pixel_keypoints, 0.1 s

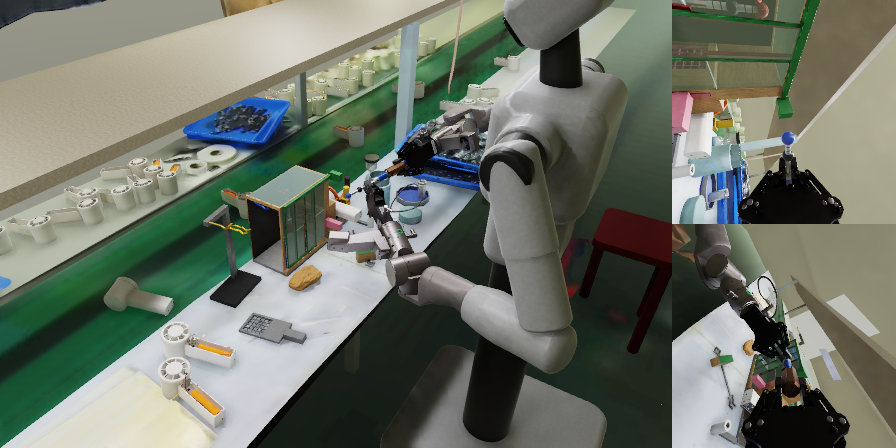R 159 -142 1343, -69 45 -56, -35 -89 -28, 23. L 76 -92 1297, -30 -75 60, 4 -63 -77, 6. Camera 825, -1 -83 -56

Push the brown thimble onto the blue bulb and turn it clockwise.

R589391497562423494559413499 L549498500532440502531447498
